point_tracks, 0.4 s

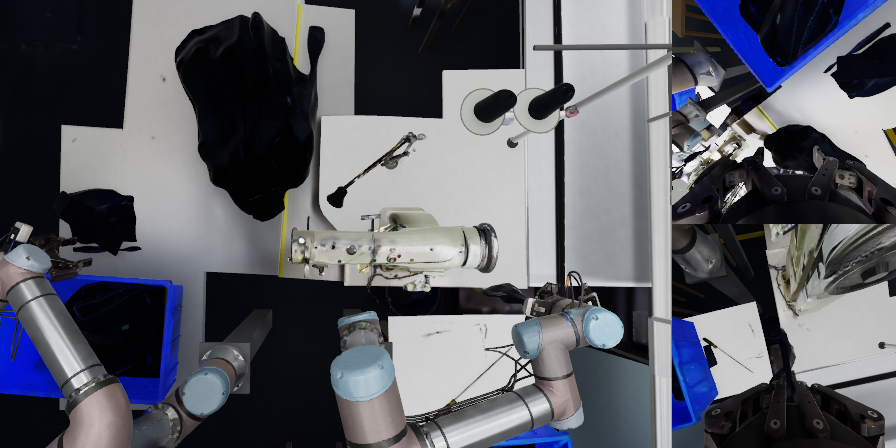R 533 214 1145, 3 3 100, 22 -97 2, 9. L -668 71 1126, 58 -17 79, -68 -64 36, 79. Camera 1485, 2 -4 -100
0: (556.0, 311.5, 1.025)
1: (533.2, 308.8, 1.145)
2: (535.5, 298.2, 1.145)
10: (31.1, 261.7, 1.031)
11: (74.7, 238.5, 1.144)
12: (92.2, 263.4, 1.108)

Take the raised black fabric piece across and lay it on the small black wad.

0: (529.0, 326.4, 0.959)
1: (507.2, 320.6, 1.079)
2: (508.0, 312.5, 1.080)
10: (44.4, 273.1, 0.971)
11: (91.1, 246.5, 1.081)
12: (107.6, 277.3, 1.049)
